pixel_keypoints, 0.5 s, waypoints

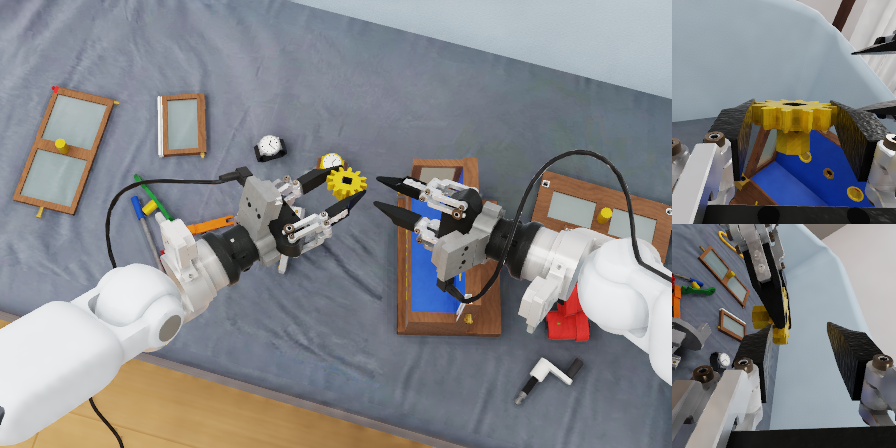R 57 -36 1188, -87 -36 33, 8 -77 -64, 36. L 13 -50 1219, 82 -50 28, 57 64 -52, 48. Camera 1417, 0 -32 -95

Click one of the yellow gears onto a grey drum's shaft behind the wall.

R648506510551473498554438491 L423491491517437491508424478
